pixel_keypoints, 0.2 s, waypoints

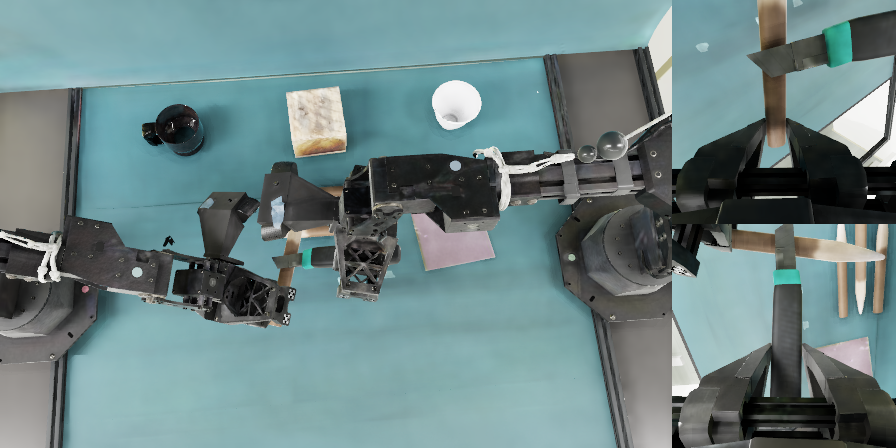R 23 37 749, -12 35 93, 10 -93 36, 26. L -81 114 801, 54 27 79, 82 5 -58, 16. Camera 965, -1 -28 -96

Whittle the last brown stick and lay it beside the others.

R533493496513554502514533490 L386597494456622499444620488
